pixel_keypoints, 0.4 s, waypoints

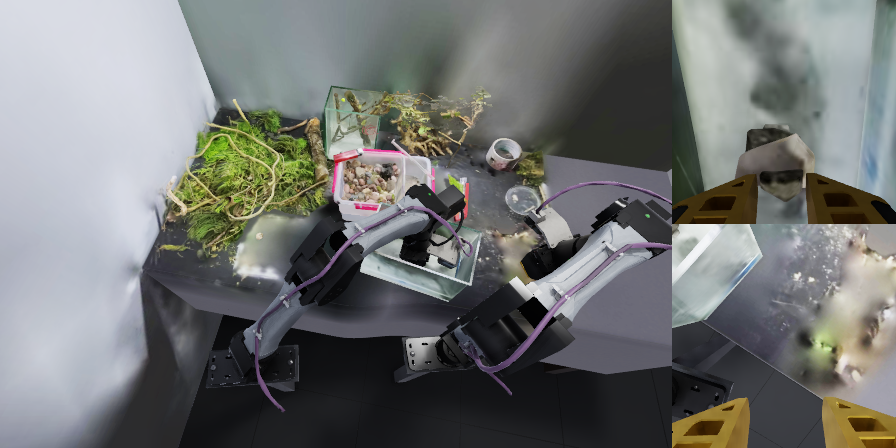R 414 78 722, -11 23 97, 91 -36 19, 32. L 204 84 886, 14 52 84, -35 82 -45, 21. Camera 891, 0 -47 -88

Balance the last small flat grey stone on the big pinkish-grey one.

R744544501689563501708550500 L584513500579556502582540498
